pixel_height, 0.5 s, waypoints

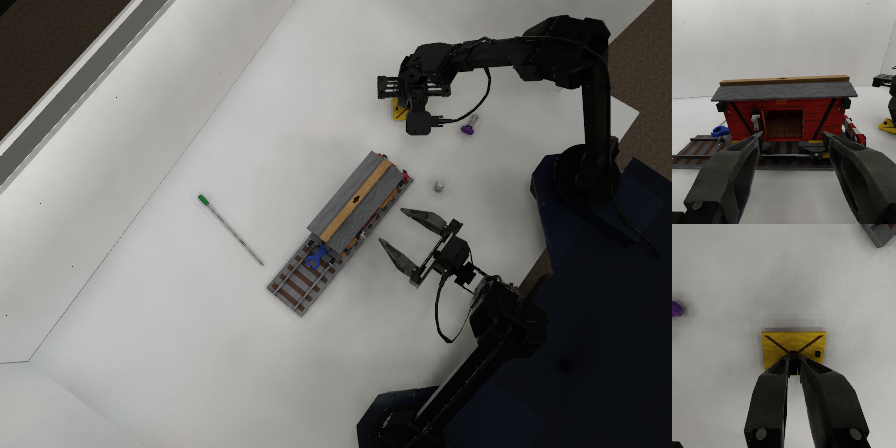R 159 1256 544, -1 100 2, -100 -1 -3, 7. L 116 1175 246, -80 8 59, 60 5 80, 69. Camera 1280, 0 98 21, 100 0 0

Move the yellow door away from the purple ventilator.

R410104021500500499512 L397228105500500500501
